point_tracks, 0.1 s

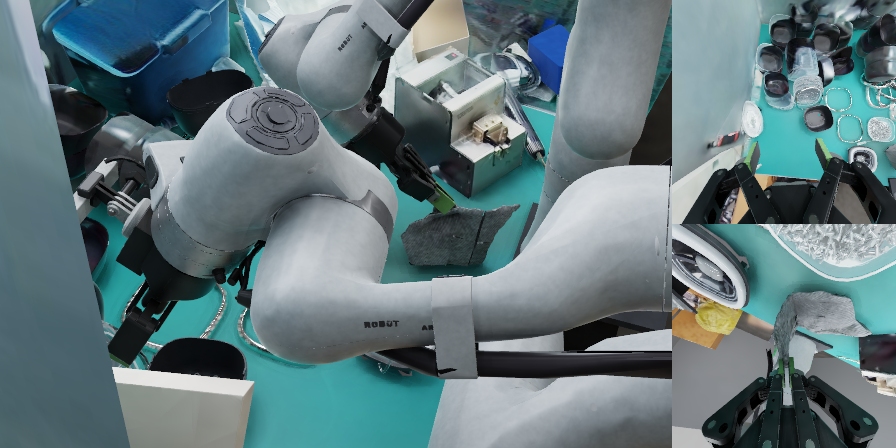R 153 -32 1601, 70 66 29, 3 -43 90, 9. L -193 97 1093, -44 51 74, 35 -66 66, 88. Camera 1222, 0 -71 -70
0: (385.0, 145.5, 1.567)
1: (442.7, 205.8, 1.588)
2: (441.5, 197.7, 1.614)
10: (180.2, 263.2, 1.004)
11: (164.4, 284.1, 1.128)
12: (113.4, 363.1, 1.057)

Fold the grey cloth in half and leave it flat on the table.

0: (381.2, 132.2, 1.619)
1: (441.0, 188.3, 1.630)
2: (439.3, 185.9, 1.649)
